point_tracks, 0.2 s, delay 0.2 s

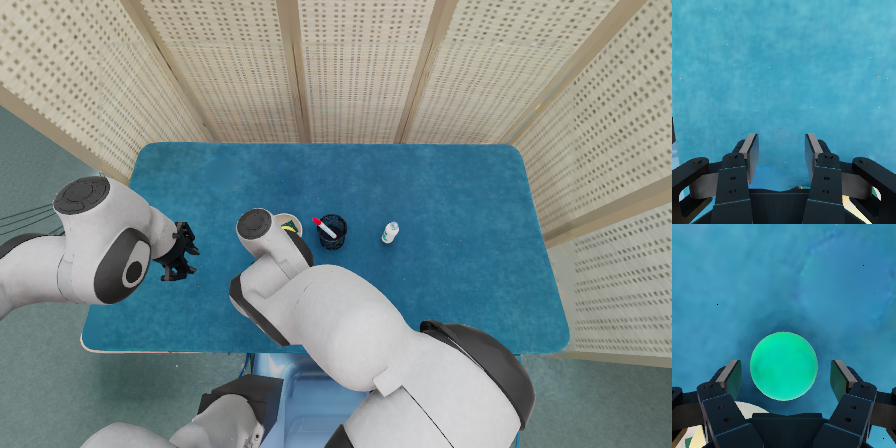R -163 116 863, -1 36 93, -87 46 -19, 68. L -348 87 694, -1 39 92, 1 -92 39, 36. Camera 894, 1 -36 -93
0: (274.1, 252.0, 0.751)
1: (294.7, 255.7, 0.872)
2: (268.2, 269.8, 0.855)
10: (164.2, 244.0, 0.584)
11: (193.5, 249.2, 0.705)
12: (188.6, 271.9, 0.683)

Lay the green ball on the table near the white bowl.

0: (280.8, 245.3, 0.662)
1: (303.2, 250.7, 0.782)
2: (273.8, 266.4, 0.766)
10: (164.1, 243.9, 0.583)
11: (193.3, 249.2, 0.705)
12: (188.5, 271.8, 0.683)
